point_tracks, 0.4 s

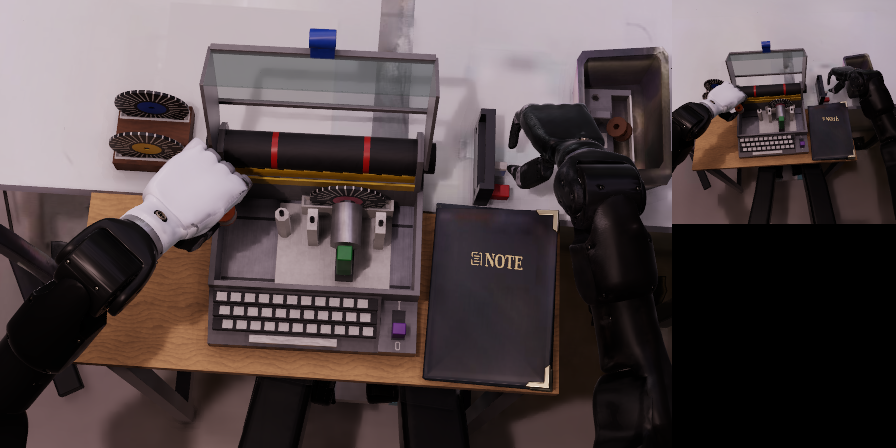R 213 -82 1278, -53 26 81, 6 -94 34, 24, tips -28 92 160, -33 138 175, -34 100 113, -51 109 108, -69 116 101. L -128 -14 1178, 1 25 97, 64 -74 19, 25, tips -11 109 152, -9 163 147, 8 124 97, 22 122 94, 44 125 93. Camera 1267, 0 -28 -96
0: (583.9, 123.1, 1.181)
1: (512.2, 172.9, 1.270)
2: (512.4, 140.0, 1.285)
3: (-0.028, 0.092, 0.160)
4: (-0.033, 0.138, 0.175)
5: (-0.034, 0.100, 0.113)
6: (-0.051, 0.109, 0.108)
7: (-0.069, 0.116, 0.101)
10: (207.8, 180.1, 1.062)
11: (234.7, 196.7, 1.182)
12: (207.9, 226.7, 1.174)
13: (-0.011, 0.109, 0.152)
14: (-0.009, 0.163, 0.147)
15: (0.008, 0.124, 0.097)
16: (0.022, 0.122, 0.094)
17: (0.044, 0.125, 0.093)

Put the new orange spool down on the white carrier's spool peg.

0: (583.9, 123.2, 1.181)
1: (512.3, 172.4, 1.271)
2: (512.5, 141.0, 1.285)
3: (-0.028, 0.091, 0.161)
4: (-0.033, 0.139, 0.175)
10: (246.5, 175.5, 1.069)
11: (265.5, 200.6, 1.187)
12: (246.9, 218.0, 1.182)
